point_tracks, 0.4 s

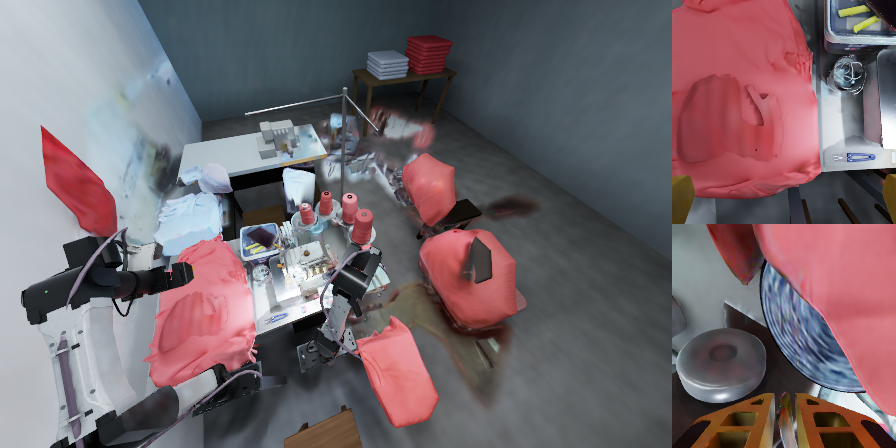R 56 216 963, -39 15 91, 37 93 0, 10. L -475 157 564, -12 19 97, 95 -27 16, 94. Camera 976, 0 -60 -80
0: (360.0, 270.2, 0.853)
1: (346.5, 265.8, 0.963)
2: (348.8, 271.5, 0.963)
10: (130.5, 283.8, 0.448)
11: (189.7, 273.4, 0.574)
12: (145.9, 286.0, 0.555)

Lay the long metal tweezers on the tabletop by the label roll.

0: (359.5, 270.9, 0.853)
1: (346.3, 267.4, 0.962)
2: (347.8, 271.2, 0.962)
10: (130.4, 283.8, 0.447)
11: (189.7, 273.3, 0.574)
12: (145.9, 285.9, 0.555)
